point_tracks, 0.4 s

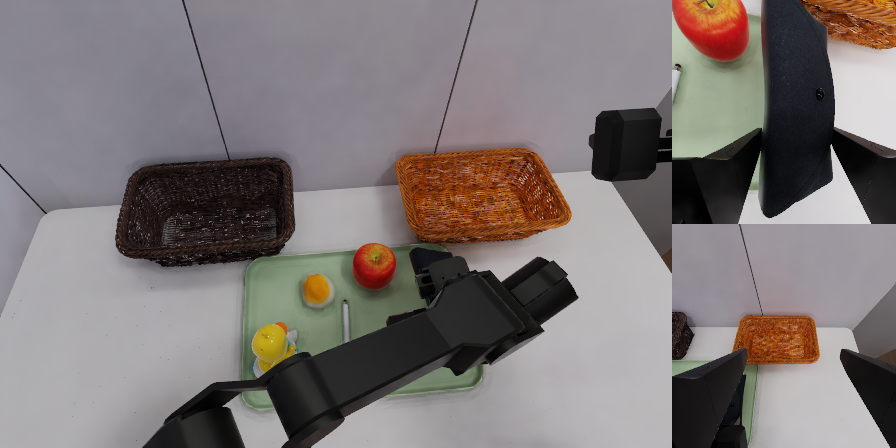R 323 -91 442, -8 -23 97, 100 -8 6, 85. L 171 141 607, 11 14 98, 96 -26 -7, 58. Camera 667, 0 -59 -80
0: (757.0, 143.1, 0.326)
1: (590.5, 141.9, 0.439)
2: (683.7, 135.5, 0.445)
10: (468.5, 328.4, 0.489)
11: (478.1, 313.2, 0.605)
12: (425.9, 326.3, 0.610)

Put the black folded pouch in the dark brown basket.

0: (757.0, 143.1, 0.326)
1: (590.5, 141.8, 0.439)
2: (683.7, 135.4, 0.445)
10: (472.0, 322.0, 0.468)
11: (481.1, 305.6, 0.582)
12: (431.2, 318.5, 0.589)
